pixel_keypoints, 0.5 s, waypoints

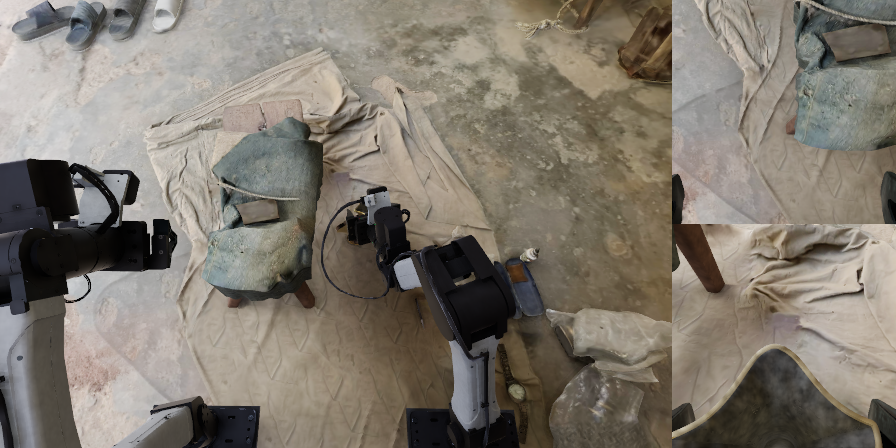R 75 -36 955, -27 -56 79, 96 -25 15, 86. L -300 23 583, 1 -6 100, 100 0 0, 98. Camera 1031, 0 -41 -91

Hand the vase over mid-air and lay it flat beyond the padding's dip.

R546525510511491511547477510 L253538500
